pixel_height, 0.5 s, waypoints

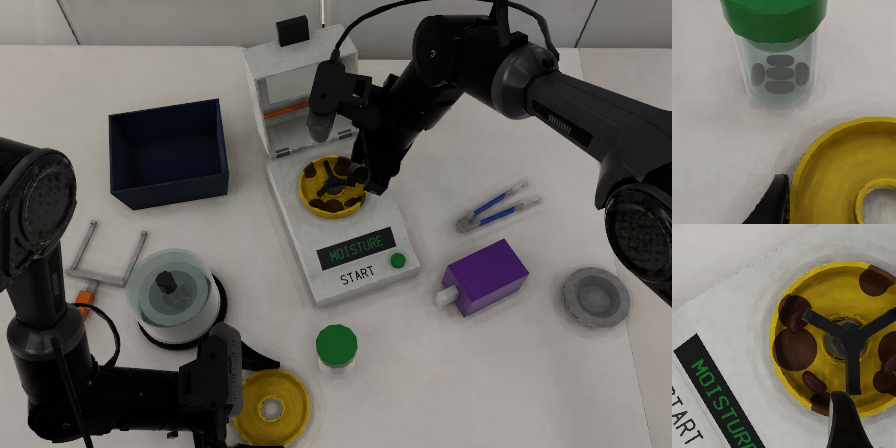R 26 603 415, -34 94 7, 18 -1 98, 29. L -75 694 157, 79 61 9, 11 0 -99, 86. Camera 713, 0 87 49, 100 0 0

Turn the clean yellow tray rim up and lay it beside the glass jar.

R356170096500499500499 L270406018500500500494
